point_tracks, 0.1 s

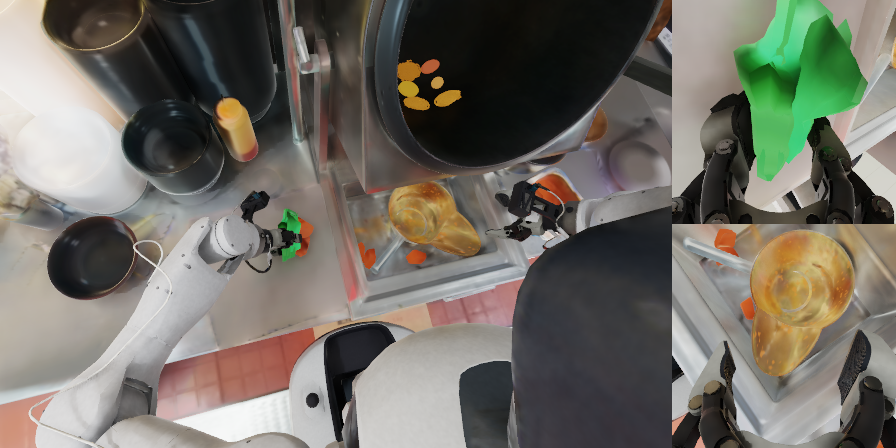R 375 -21 803, -71 -7 70, 37 -88 29, 91. L -114 43 858, 43 4 90, 86 -32 -40, 39. Camera 870, 6 -28 -96
0: (549.9, 218.1, 0.719)
1: (486.6, 236.1, 0.787)
2: (497.4, 195.5, 0.819)
10: (261.8, 240.9, 0.749)
11: (300.7, 237.4, 0.846)
12: (282.2, 244.2, 0.869)

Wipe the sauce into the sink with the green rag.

0: (549.9, 218.0, 0.719)
1: (486.5, 236.2, 0.787)
2: (497.5, 195.4, 0.819)
10: (277.9, 237.7, 0.755)
11: (314.3, 236.4, 0.851)
12: (297.1, 242.1, 0.873)
